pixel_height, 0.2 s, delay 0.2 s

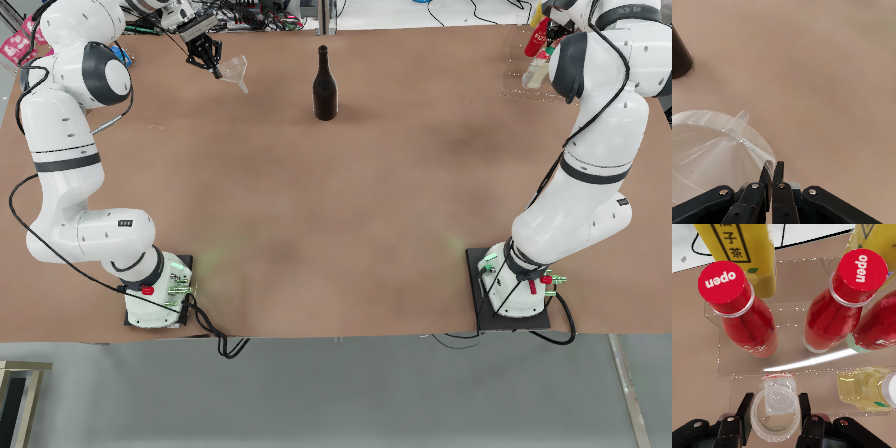R 706 940 999, 7 94 33, 98 0 -20, 42. L -391 984 917, 37 82 -44, -70 -7 -71, 5. Camera 1158, 0 93 37, 100 1 0

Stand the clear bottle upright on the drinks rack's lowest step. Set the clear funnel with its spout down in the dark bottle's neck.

R557043217500500500460 L224060244519505517495
